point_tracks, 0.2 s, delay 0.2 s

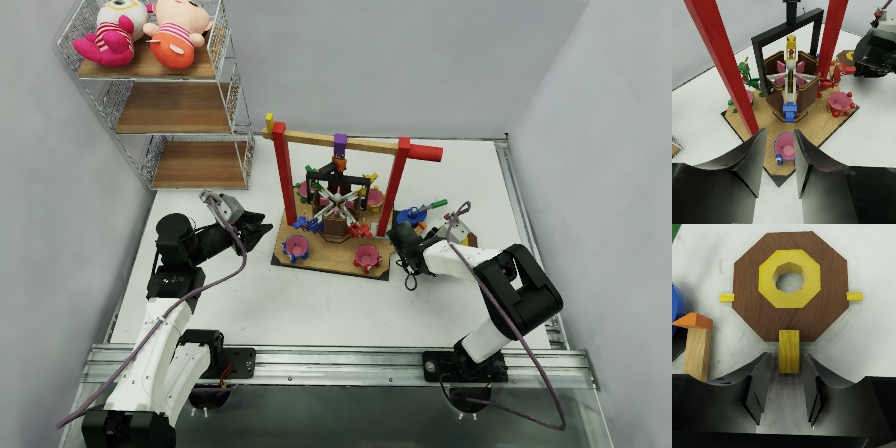R 283 89 1033, 62 -15 77, 63 68 -37, 31. L -162 -6 817, 77 -50 41, 64 68 -37, 29. Camera 953, 3 -51 -86
0: (417.7, 266.2, 0.941)
1: (430.3, 249.5, 1.043)
2: (443.6, 262.4, 1.024)
10: (214.6, 249.6, 0.768)
11: (269.5, 228.8, 0.808)
12: (257.1, 213.8, 0.826)

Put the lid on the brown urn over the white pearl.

0: (417.4, 267.8, 0.943)
1: (430.2, 250.8, 1.045)
2: (443.7, 263.9, 1.025)
10: (215.7, 252.9, 0.778)
11: (270.8, 234.3, 0.816)
12: (259.3, 219.0, 0.836)
